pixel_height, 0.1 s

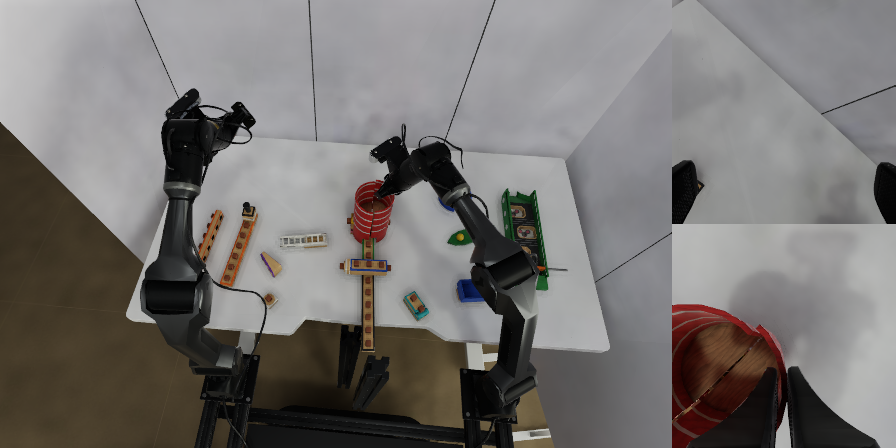R 137 819 572, -24 91 33, 77 -3 64, 4. L -228 664 602, 7 73 68, 78 -47 42, 99. Camera 993, 1 87 49, 100 -1 0

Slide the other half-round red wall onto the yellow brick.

R388187174499500501496 L230134329500500500501
